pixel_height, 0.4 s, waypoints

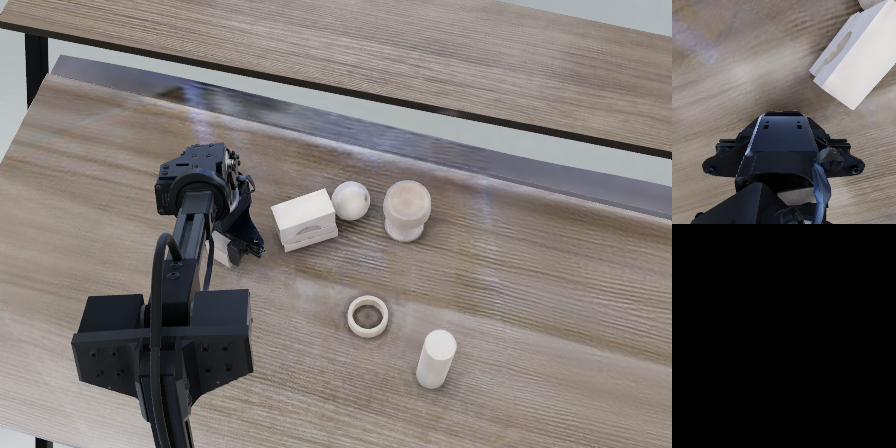R -116 822 396, 0 100 0, 82 0 -57, 29. Camera 852, 0 89 45, 100 0 0

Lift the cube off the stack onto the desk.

R222246020501501500471
